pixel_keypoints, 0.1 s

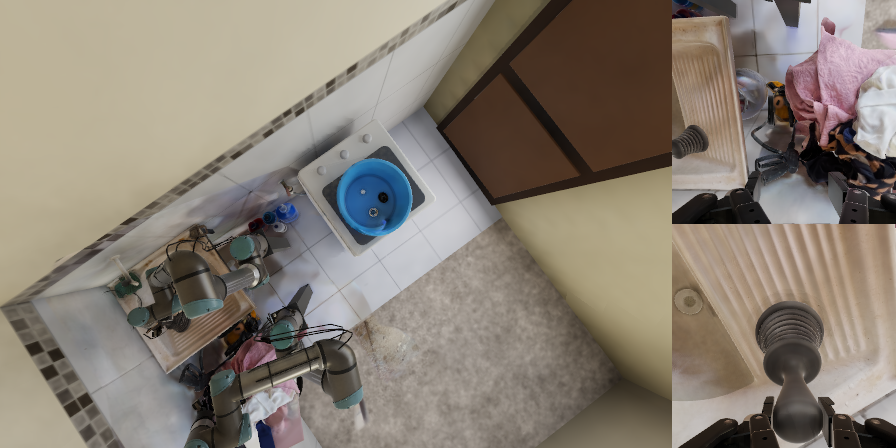R -892 505 1337, -28 42 87, 23 90 -36, 41. L -498 718 1034, -31 18 93, 55 84 2, 62. Camera 1495, 1 -6 -100

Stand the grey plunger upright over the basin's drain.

R320629490325623488325630502 L397792506414770514396750510
